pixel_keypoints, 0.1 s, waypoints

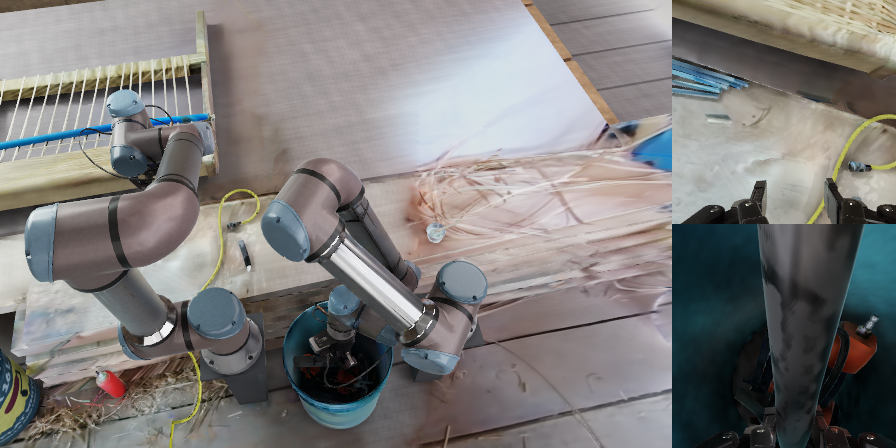R 9 391 1468, -3 68 73, -51 -64 57, 31. L -474 -102 1402, 0 55 83, 88 -40 26, 49. Camera 1363, 0 -55 -83

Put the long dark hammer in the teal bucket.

R505672506505708511502700499 L315402500342436501314453499
